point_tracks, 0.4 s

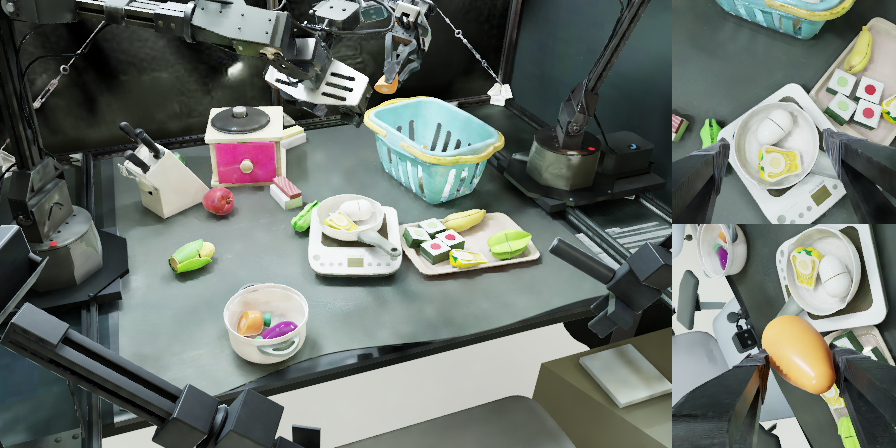R 92 -240 1043, -44 89 -9, 21 21 95, 31. L 6 -162 921, 37 25 90, 84 32 -43, 53. Camera 635, 0 -83 -56
0: (420.5, 20.6, 1.054)
1: (388.4, 75.3, 1.018)
2: (392.4, 88.3, 1.068)
10: (307.6, 78.5, 0.813)
11: (361.4, 121.5, 0.905)
12: (319.9, 109.4, 0.937)

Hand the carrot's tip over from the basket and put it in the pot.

0: (419.5, 20.8, 1.055)
1: (387.9, 77.6, 1.027)
2: (390.5, 85.9, 1.058)
10: (309.9, 73.2, 0.808)
11: (365.2, 115.5, 0.900)
12: (323.0, 104.3, 0.932)
